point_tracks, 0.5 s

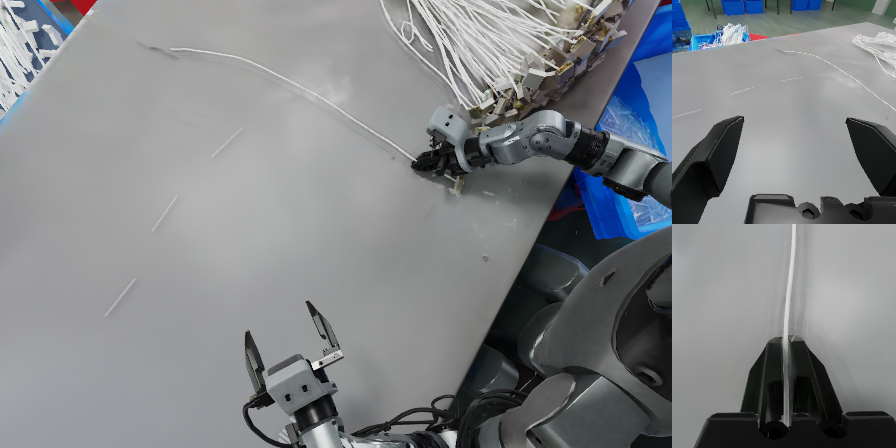R 151 -111 796, -73 9 68, 43 -71 55, 3. L -72 130 560, -41 -80 45, 90 -43 5, 82. Camera 773, 0 -21 -98
0: (479.2, 150.9, 0.714)
1: (415.6, 168.3, 0.789)
2: (419.5, 160.5, 0.802)
10: (316.5, 415.1, 0.506)
11: (316.4, 306.5, 0.563)
12: (245.7, 340.8, 0.557)

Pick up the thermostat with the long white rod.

0: (479.2, 152.5, 0.711)
1: (413.9, 167.7, 0.786)
2: (421.1, 153.4, 0.803)
10: (316.5, 415.1, 0.506)
11: (316.4, 306.5, 0.563)
12: (245.6, 340.9, 0.557)
